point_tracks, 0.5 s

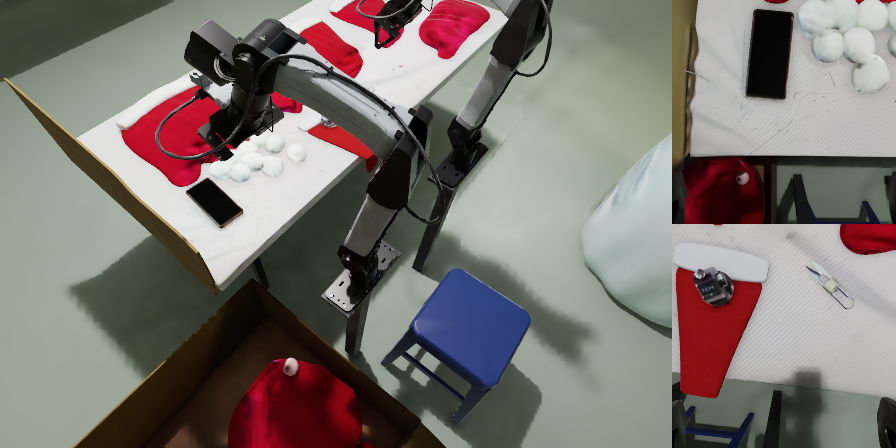R 132 -487 964, -34 35 88, 53 -70 48, 93. L -185 -160 713, -36 27 89, 63 -64 44, 98. Camera 800, 0 -56 -83
0: (411.5, -6.6, 0.859)
1: (376.9, 44.8, 0.937)
2: (397.5, 24.9, 0.991)
10: (248.0, 105.4, 0.606)
11: (260.9, 124.0, 0.739)
12: (214.8, 157.7, 0.687)

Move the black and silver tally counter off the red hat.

0: (346.7, 38.5, 0.942)
1: (336.0, 89.7, 1.018)
2: (344.9, 68.8, 1.069)
